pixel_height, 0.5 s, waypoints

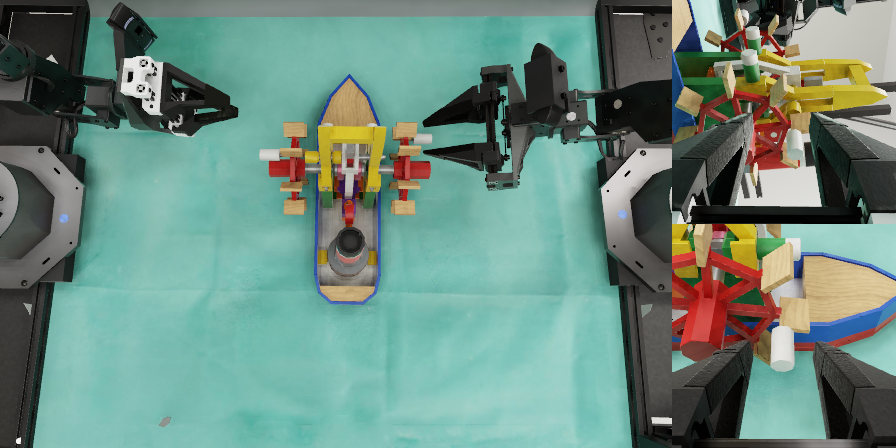R 129 592 230, -94 34 1, 1 0 100, 32. L -149 559 261, 100 -5 -6, -6 -100 -5, 32. Camera 687, -1 98 19, 100 1 0

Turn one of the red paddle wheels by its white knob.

R429137091500500500501 L211090136502492499501
